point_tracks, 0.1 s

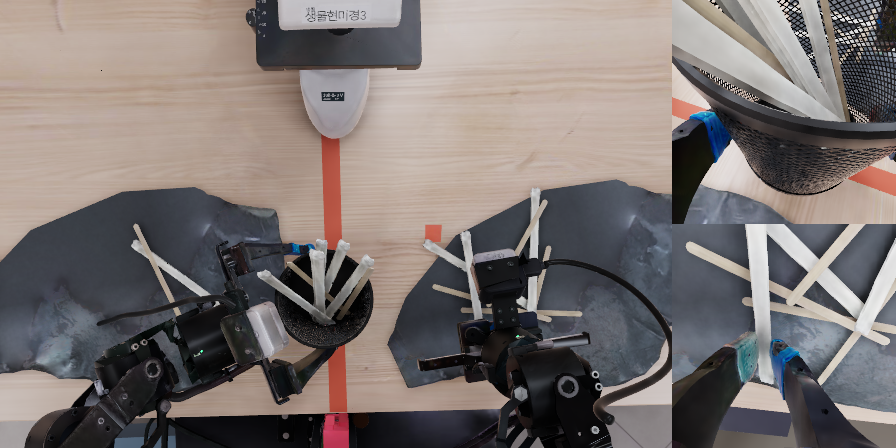R 162 119 678, -4 -5 100, 99 -16 3, 8. L -11 68 622, 87 -35 35, 38 93 -1, 85. Camera 706, 0 -1 -100
0: (518.0, 359.9, 0.558)
1: (469.4, 332.9, 0.678)
2: (494.1, 328.8, 0.679)
10: (214.5, 340.2, 0.580)
11: (344.2, 338.9, 0.622)
12: (305.3, 243.4, 0.623)

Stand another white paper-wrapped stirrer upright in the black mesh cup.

0: (527.7, 377.6, 0.538)
1: (473.6, 336.4, 0.656)
2: (491.5, 332.7, 0.657)
10: (214.5, 340.2, 0.580)
11: (336.6, 320.2, 0.622)
12: (312.9, 261.9, 0.622)
